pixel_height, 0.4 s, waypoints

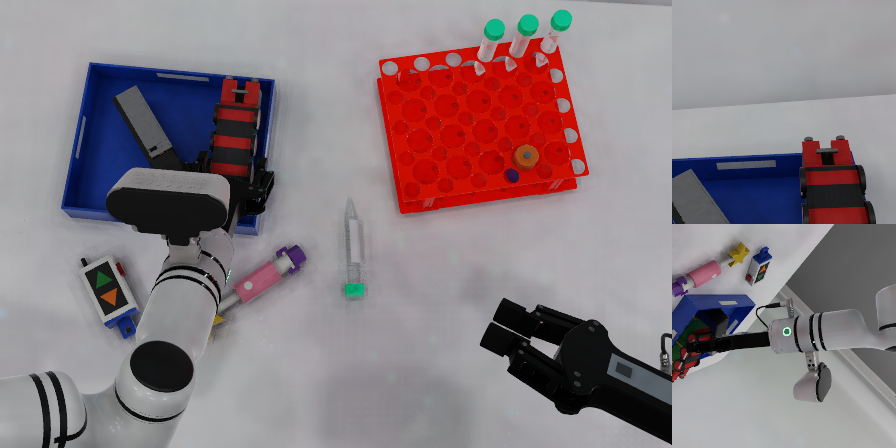R 123 616 94, -88 10 47, -40 -68 -61, 29. L -111 861 303, 9 63 77, 99 0 -11, 57. Camera 932, 0 96 27, 100 0 0

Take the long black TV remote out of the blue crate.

R507328316500500500501 L211159126492485496493
